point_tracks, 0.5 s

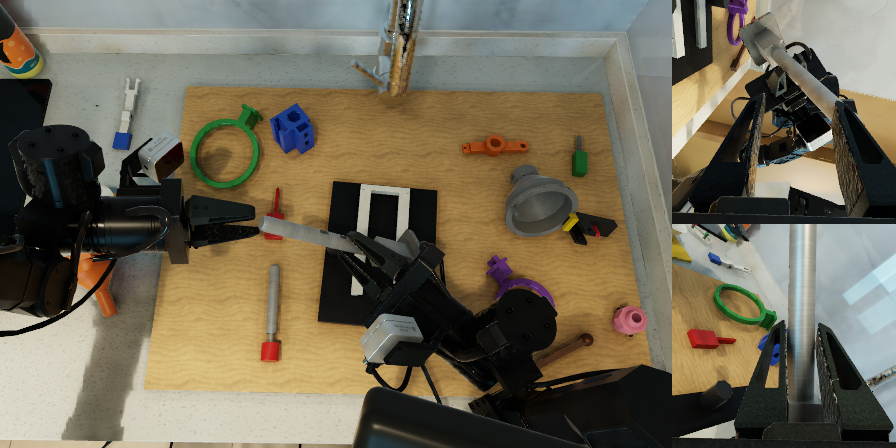R 19 24 572, -76 -63 16, 50 -72 -49, 16. L -95 2 556, 98 -1 19, 16 -46 -87, 36. Camera 706, 0 -36 -93
0: (441.4, 320.2, 0.553)
1: (345.3, 257.9, 0.581)
2: (362.4, 234.7, 0.563)
10: (124.8, 227.2, 0.533)
11: (246.2, 213.1, 0.531)
12: (245.4, 237.7, 0.581)

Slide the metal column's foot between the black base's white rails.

0: (447.9, 282.0, 0.571)
1: (338.7, 258.3, 0.569)
2: (343.0, 248.3, 0.553)
10: (164.4, 226.1, 0.540)
11: (284.4, 212.0, 0.538)
12: (280.3, 236.9, 0.588)
